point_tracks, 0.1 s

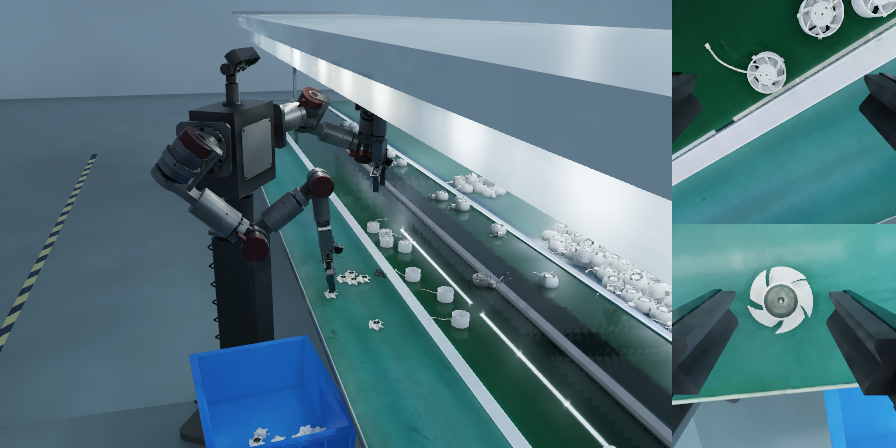R -16 190 1892, 11 93 35, 12 33 -94, 51. L 172 -137 2385, 1 94 34, -34 32 -89, 83. Camera 871, 0 -94 -34
0: (326.5, 249.2, 1.850)
1: (329.7, 279.3, 1.925)
2: (332.1, 288.8, 1.858)
10: (379.6, 160.2, 2.345)
11: (375.6, 193.1, 2.340)
12: (382.6, 186.2, 2.431)

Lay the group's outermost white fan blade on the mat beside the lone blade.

0: (326.6, 251.7, 1.852)
1: (329.5, 281.5, 1.928)
2: (332.1, 291.3, 1.860)
10: (379.7, 160.2, 2.345)
11: (375.7, 193.1, 2.340)
12: (382.6, 186.2, 2.431)
